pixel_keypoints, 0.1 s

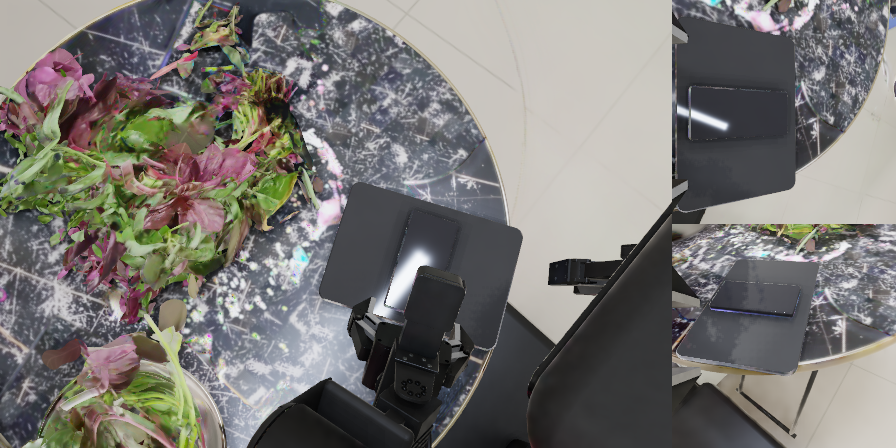R 278 65 784, -63 9 77, 76 25 60, 46. L 88 109 768, 17 -34 92, 95 29 -6, 93. Camera 898, 0 -23 -97

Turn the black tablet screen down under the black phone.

R837578500717573498750591502 L567733491621667493530625492
